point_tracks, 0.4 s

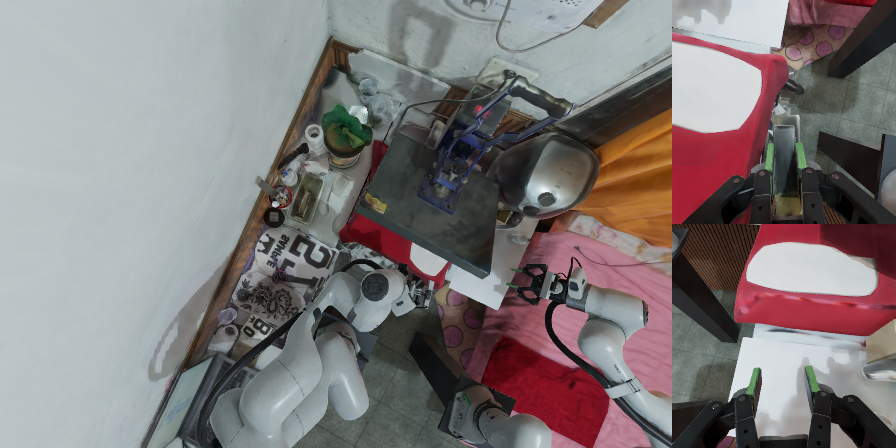R 614 186 1133, -67 -17 73, 28 -96 4, 50. L 235 202 1114, 41 13 90, -22 97 -4, 24. Camera 1319, 0 -4 -100
0: (551.9, 288.2, 1.046)
1: (509.7, 287.2, 1.132)
2: (515.0, 267.7, 1.135)
10: (396.3, 284.3, 1.006)
11: (403.3, 289.3, 1.113)
12: (406.1, 276.6, 1.115)

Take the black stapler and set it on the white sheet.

0: (534.2, 299.5, 1.040)
1: (491.6, 297.7, 1.112)
2: (496.8, 278.0, 1.115)
10: (396.3, 284.3, 1.006)
11: (404.1, 285.9, 1.114)
12: (405.4, 280.0, 1.115)
